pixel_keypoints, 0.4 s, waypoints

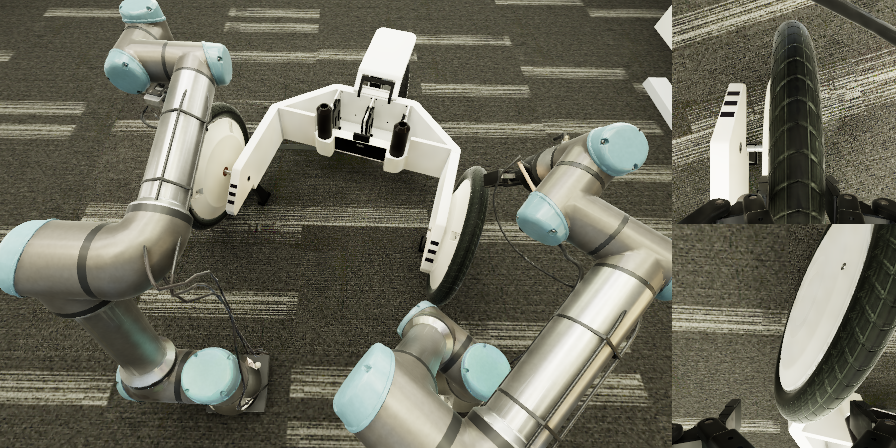R 392 -94 804, -4 4 100, -100 2 -4, 88. L -382 -263 950, 1 51 86, -95 -27 16, 46. Camera 1076, 1 -50 -86

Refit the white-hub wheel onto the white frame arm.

L347304501360357497368360504
